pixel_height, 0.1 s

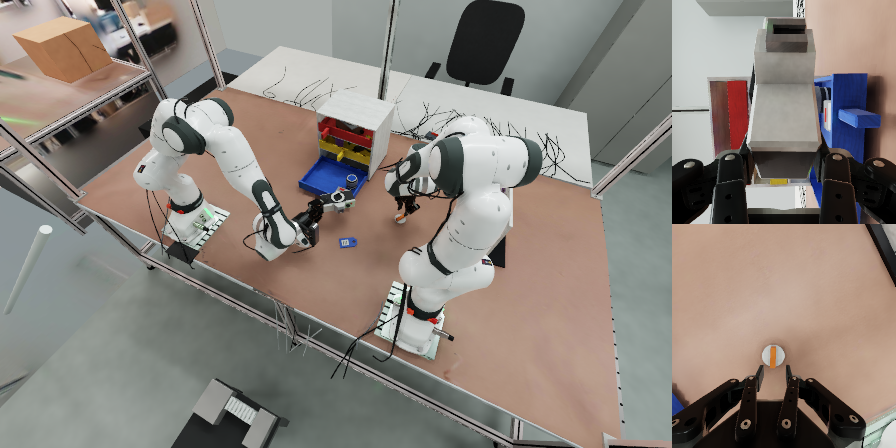R 300 987 795, 1 100 0, 54 0 -84, 40. L -45 938 795, 66 3 75, -3 100 -2, 43. Camera 1069, 0 81 59, 100 0 0

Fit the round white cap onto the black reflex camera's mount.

R403210080500499501501 L325204132500500500460
